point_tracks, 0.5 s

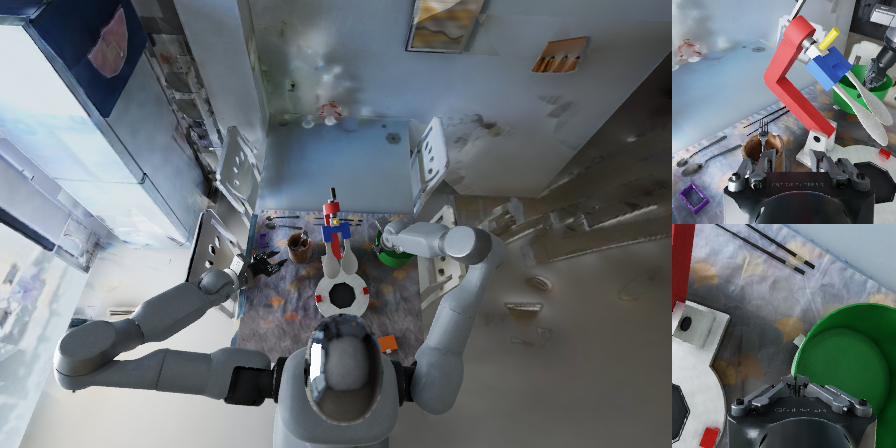R 184 109 1454, -8 25 96, 87 -46 19, 3. L -197 117 1259, 53 -24 82, 75 58 -32, 41. Camera 1425, 2 -50 -87
0: (386.0, 244.4, 1.339)
1: (377.5, 251.2, 1.452)
2: (382.2, 248.6, 1.457)
10: (258.5, 267.4, 1.161)
11: (287.9, 261.4, 1.249)
12: (276.1, 251.2, 1.268)

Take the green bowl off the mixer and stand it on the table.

0: (385.2, 246.6, 1.366)
1: (374.2, 254.5, 1.477)
2: (384.4, 248.8, 1.486)
10: (265.0, 262.7, 1.164)
11: (294.7, 257.4, 1.249)
12: (283.7, 245.5, 1.266)
